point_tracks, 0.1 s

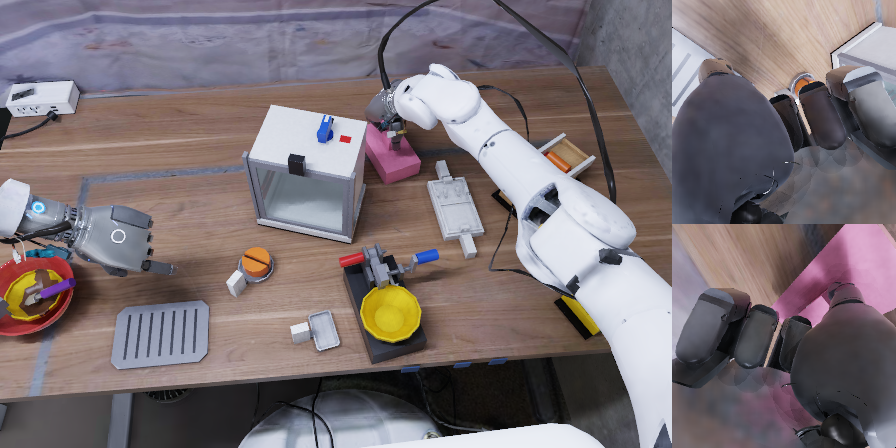R 118 -182 1092, 33 40 86, 39 77 -51, 32, tips -33 -136 248, -31 -180 250, -8 -135 152, 11 -139 143, 32 -146 135. L -322 73 852, -5 31 95, 99 -8 8, 58, tips -26 133 243, -25 201 243, 0 141 147, 18 145 139, 35 150 128. Camera 885, 0 -54 -84
0: (376.7, 105.4, 0.989)
1: (385.7, 130.8, 1.105)
2: (396.6, 147.4, 1.078)
3: (-0.033, -0.136, 0.248)
4: (-0.031, -0.180, 0.250)
5: (-0.008, -0.135, 0.152)
6: (0.011, -0.139, 0.143)
7: (0.032, -0.146, 0.135)
10: (118.2, 249.0, 0.738)
11: (167.2, 265.8, 0.856)
12: (119.6, 269.6, 0.849)
13: (-0.026, 0.133, 0.243)
14: (-0.025, 0.201, 0.243)
15: (0.000, 0.141, 0.147)
16: (0.018, 0.145, 0.139)
17: (0.035, 0.150, 0.128)

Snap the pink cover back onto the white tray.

0: (383.1, 97.4, 0.958)
1: (395.3, 129.4, 1.066)
2: (399.5, 136.1, 1.056)
5: (-0.009, -0.135, 0.152)
10: (118.1, 249.0, 0.738)
11: (167.8, 265.7, 0.855)
12: (119.0, 269.6, 0.849)
13: (-0.026, 0.134, 0.243)
